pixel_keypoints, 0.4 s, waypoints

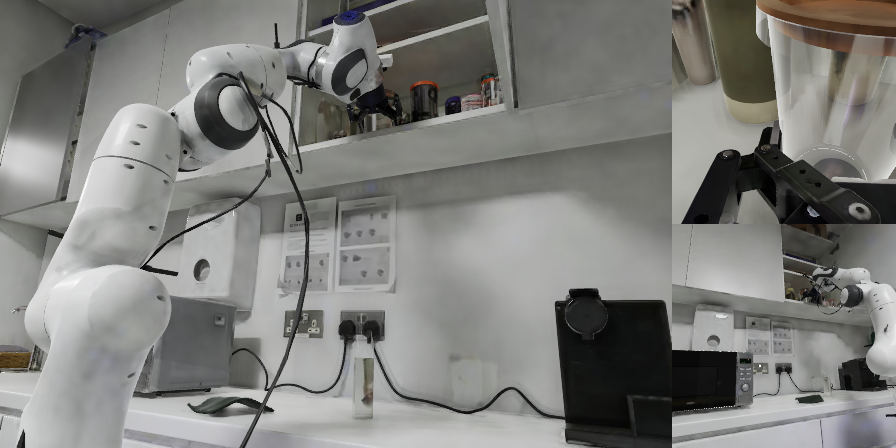R 118 -263 1261, 26 53 81, 96 -3 -28, 81. Camera 130, 4 -96 27

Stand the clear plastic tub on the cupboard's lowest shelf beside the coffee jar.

R533314505532364500553361509
